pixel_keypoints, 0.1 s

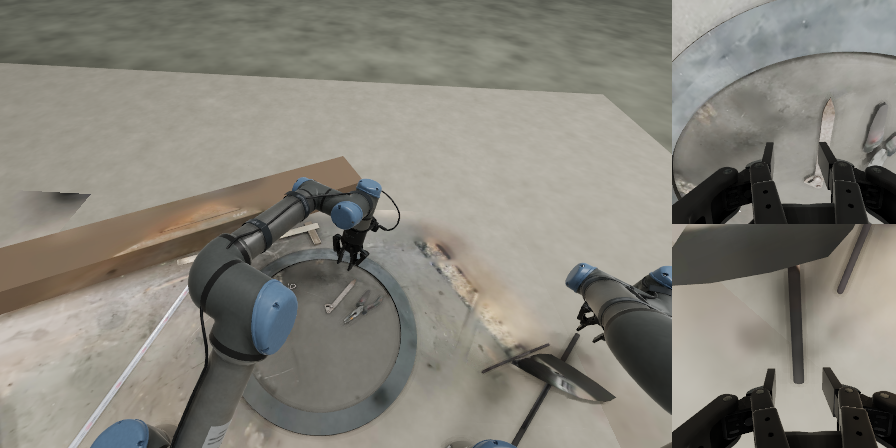R 783 339 947, -6 68 73, -65 -59 49, 42. L 31 140 1074, -22 81 54, 79 47 -38, 41. Camera 977, 3 -66 -75

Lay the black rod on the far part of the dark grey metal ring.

R775643506759680505735655510 L517519500515565502503554498
